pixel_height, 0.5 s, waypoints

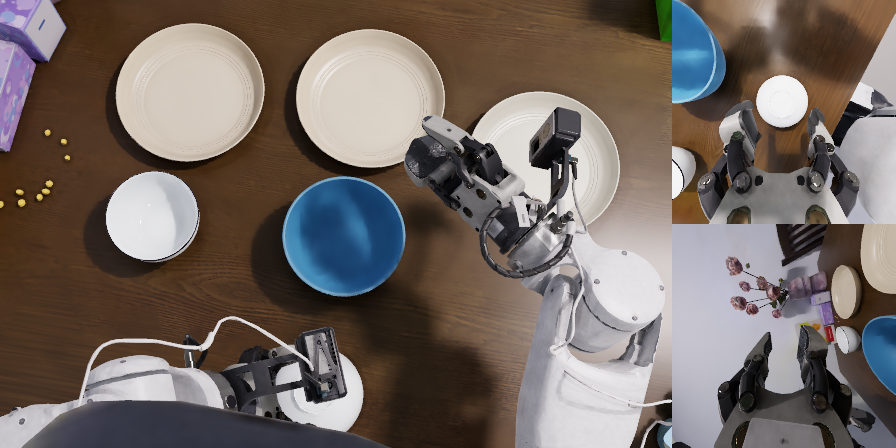R 93 789 298, -67 3 74, -18 96 -21, 36. L -38 918 40, 56 82 13, 24 -1 -97, 67. Camera 1025, 0 97 25, 100 0 0

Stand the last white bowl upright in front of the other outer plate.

R426135236500500500501 L312392068501499501501
